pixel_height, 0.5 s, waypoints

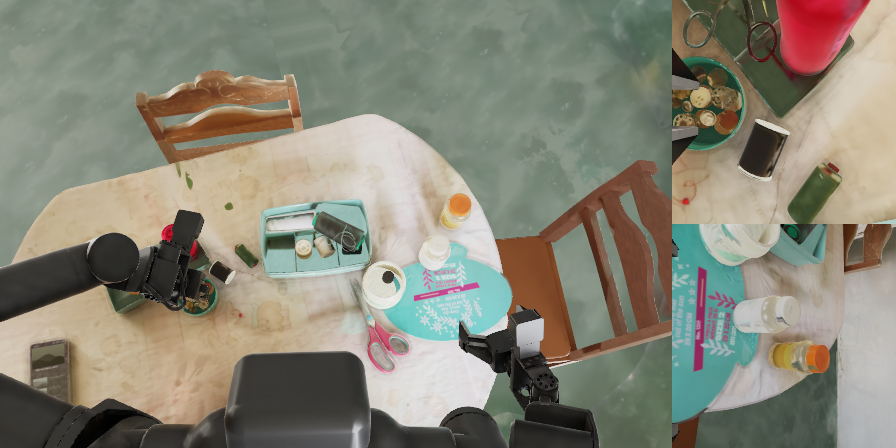R 289 1044 199, -21 59 78, 97 0 26, 107. L -292 1113 255, 2 100 5, 98 -1 -20, 29. Camera 1171, 0 94 34, 100 0 0

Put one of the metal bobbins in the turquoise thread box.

L198297045496431499498
